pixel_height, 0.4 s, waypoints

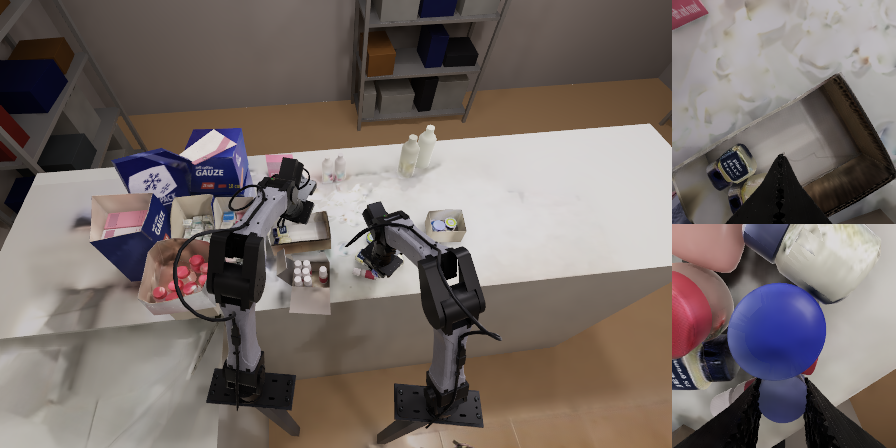R 127 933 477, -3 100 3, 72 4 -69, 29. L -101 864 627, 14 92 38, 93 1 -38, 0. Camera 967, 1 82 57, 100 -1 0

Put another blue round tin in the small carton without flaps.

R379266064500500500471 L307217108498522506515
